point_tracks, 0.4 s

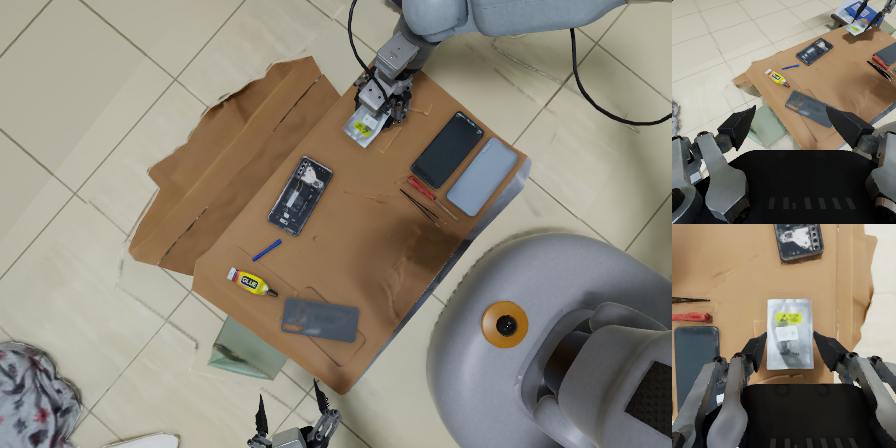R 68 -214 933, -26 37 89, -76 -65 4, 64. L -83 280 788, -23 -65 72, 95 -32 2, 92. Camera 966, 0 -6 -100
0: (391.6, 79.9, 0.826)
1: (385.6, 131.5, 0.931)
2: (354.0, 105.0, 0.935)
10: (299.8, 459.6, 0.701)
11: (318.6, 377.4, 0.789)
12: (256.3, 398.8, 0.787)

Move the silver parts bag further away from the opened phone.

0: (404.8, 74.9, 0.823)
1: (385.4, 122.6, 0.929)
2: (367.2, 93.8, 0.933)
10: (299.9, 459.5, 0.701)
11: (318.6, 377.3, 0.789)
12: (256.3, 398.7, 0.787)
